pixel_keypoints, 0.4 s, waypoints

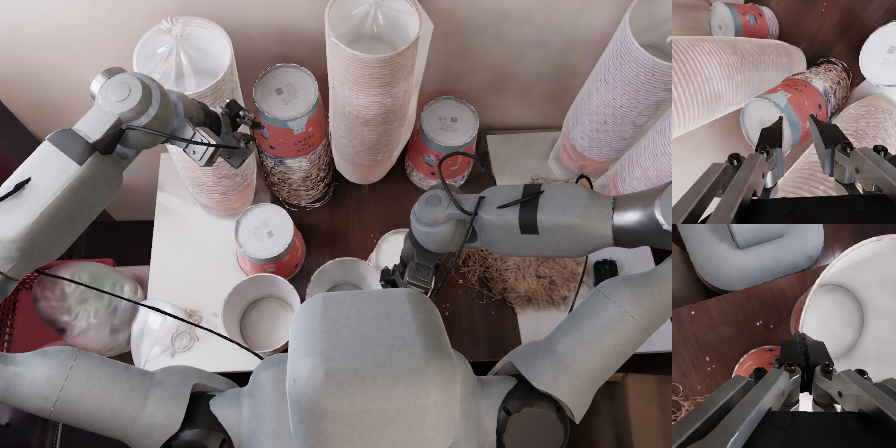R 101 162 1166, -23 53 82, -95 -31 -7, 4. L -139 -161 1029, 38 -8 92, -60 74 31, 22. Camera 1333, -1 -37 -93

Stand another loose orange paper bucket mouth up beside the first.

R566599534553636534545633534 L382354500413378501428346499
